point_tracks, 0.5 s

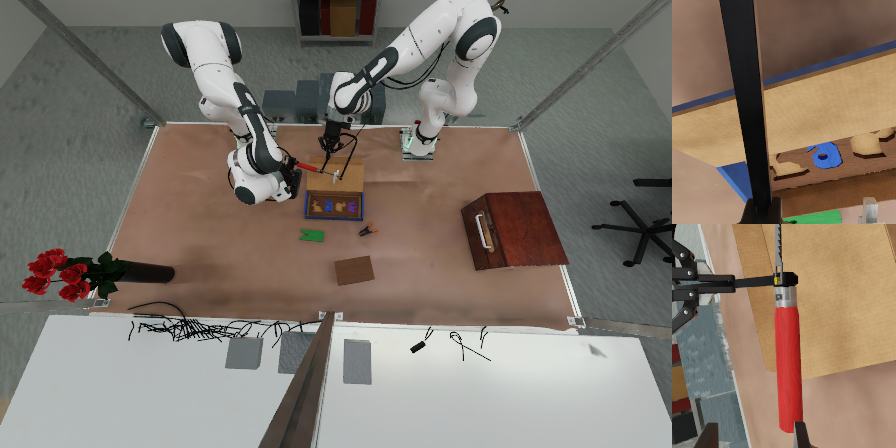R -187 -263 909, 29 -49 82, -26 79 56, 45. L -40 -347 1012, -20 75 64, 93 35 -12, 9. Camera 1063, -1 -31 -95
0: (282.1, 174.4, 0.811)
1: (296.6, 160.2, 0.891)
2: (294.5, 173.6, 0.928)
10: (332.6, 132.2, 0.936)
11: (330.8, 157.3, 1.011)
12: (325.6, 155.6, 1.014)

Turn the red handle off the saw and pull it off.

0: (283.4, 174.6, 0.831)
1: (298.1, 160.5, 0.909)
2: (296.4, 173.6, 0.946)
10: (334.8, 131.0, 0.936)
11: (331.5, 156.3, 1.007)
12: (327.9, 155.0, 1.010)
